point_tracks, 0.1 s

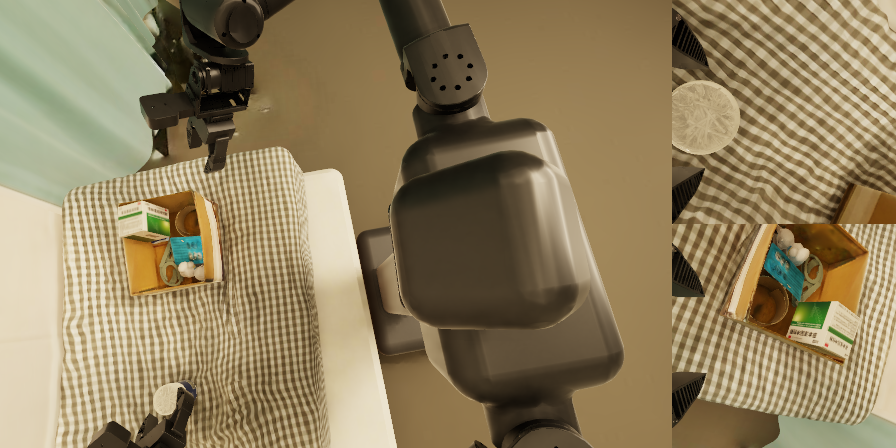R -285 -142 777, -42 45 78, -53 -83 19, 61. L -371 396 804, -30 -24 92, 75 -66 6, 79. Camera 953, 0 -22 -97
0: (211.5, 119.8, 0.682)
1: (211.6, 172.8, 0.769)
2: (194.3, 143.0, 0.784)
10: (160.3, 446.6, 0.693)
11: (185.7, 387.3, 0.807)
12: (151.2, 418.2, 0.800)

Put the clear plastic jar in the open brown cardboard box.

0: (211.5, 119.7, 0.682)
1: (211.6, 172.9, 0.769)
2: (194.1, 142.9, 0.784)
10: (161.8, 445.4, 0.698)
11: (186.7, 386.8, 0.813)
12: (152.5, 417.6, 0.806)
